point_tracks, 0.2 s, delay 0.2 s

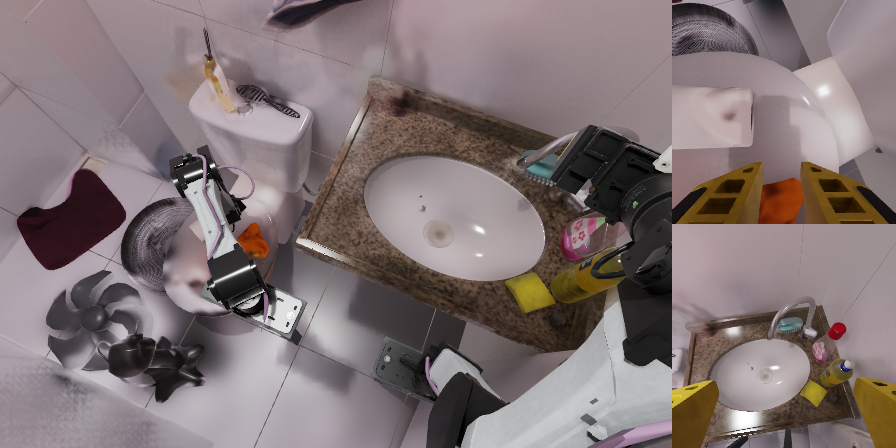R 305 -49 397, 41 -39 83, 85 49 -19, 94. L -360 -52 1304, -24 -12 96, 74 -67 10, 26. Camera 814, 0 -36 -93
0: (672.6, 221.0, 0.298)
1: (581.6, 150.2, 0.408)
2: (694.1, 202.2, 0.386)
10: (227.3, 211.5, 1.189)
11: (233.4, 203.8, 1.307)
12: (223.0, 212.9, 1.302)

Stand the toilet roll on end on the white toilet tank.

0: (672.6, 221.0, 0.298)
1: (581.7, 150.1, 0.408)
2: (694.2, 202.0, 0.386)
10: (219.8, 214.4, 1.179)
11: (225.1, 203.8, 1.296)
12: (217.1, 221.5, 1.293)
